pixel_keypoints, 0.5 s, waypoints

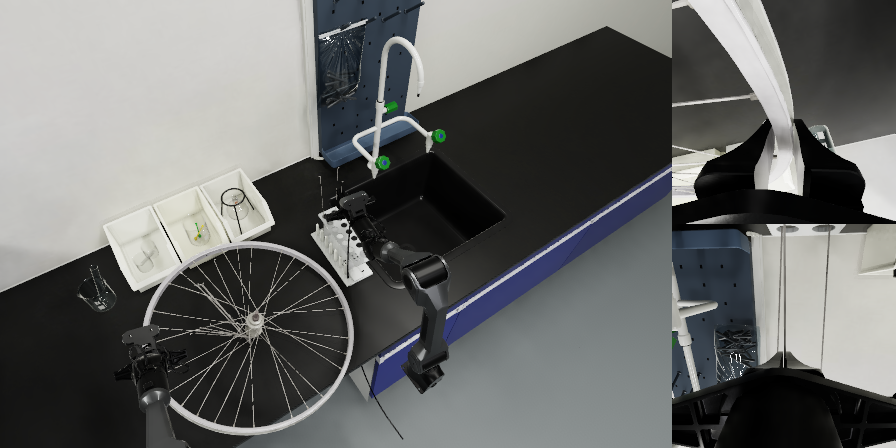R 14 -93 1362, -44 -72 54, -90 35 -27, 1. L -476 349 1126, -40 12 91, -88 23 -42, 14. Camera 1235, 0 -62 -79

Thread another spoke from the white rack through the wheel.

R523460434505417437502418439 L315717500309707501319702499
